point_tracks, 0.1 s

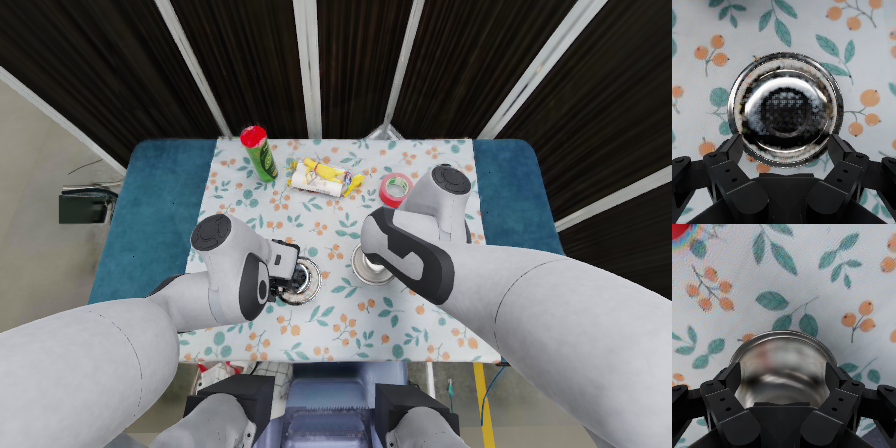R 137 71 773, -17 45 88, 58 76 -28, 80. L -135 135 758, 19 37 91, -18 92 -34, 82. Camera 846, 2 -35 -94
0: (404.6, 231.8, 0.667)
1: (375.9, 236.3, 0.786)
2: (399.8, 266.1, 0.759)
10: (264.9, 264.3, 0.649)
11: (279.1, 295.7, 0.741)
12: (288.6, 256.9, 0.776)

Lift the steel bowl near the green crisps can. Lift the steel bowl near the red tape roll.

0: (399.4, 235.2, 0.625)
1: (371.2, 241.2, 0.742)
2: (393.6, 269.4, 0.718)
10: (273.0, 258.4, 0.623)
11: (287.1, 289.0, 0.717)
12: (295.4, 254.4, 0.747)
